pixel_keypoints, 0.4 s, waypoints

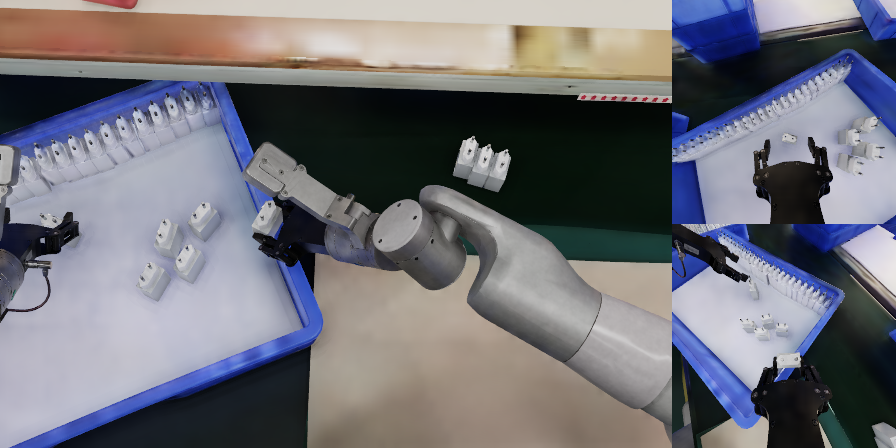R -75 0 1009, -63 -9 77, 45 -85 27, 36. L -372 -4 1026, -4 -41 91, 99 8 7, 70. Camera 1102, 0 -32 -95

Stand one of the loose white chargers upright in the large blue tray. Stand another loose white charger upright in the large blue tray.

R442543506383544512395513505 L170560500241499500163491500
